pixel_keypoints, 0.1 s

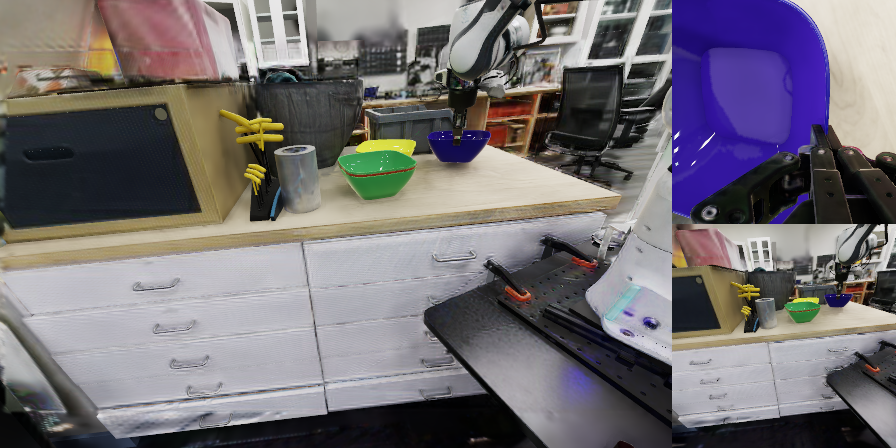R 382 -262 858, 20 72 67, -37 69 -63, 3. Camera 308, -8 -88 -47

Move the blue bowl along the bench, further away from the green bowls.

R644315458637374461637377468
